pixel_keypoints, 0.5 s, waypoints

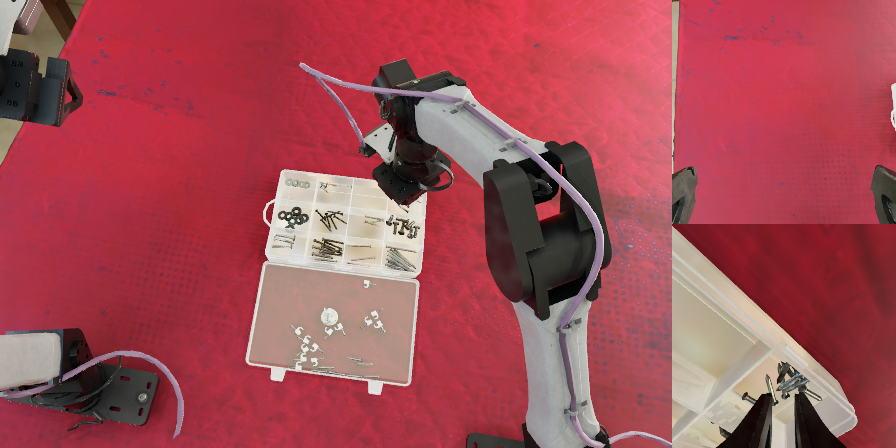R 112 -45 909, 1 43 90, 79 -56 25, 11. L -339 -148 643, 10 -6 99, 98 18 -8, 90. Camera 840, 0 -42 -91

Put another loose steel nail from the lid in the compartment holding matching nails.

R580378431565452440577436440 L130272500
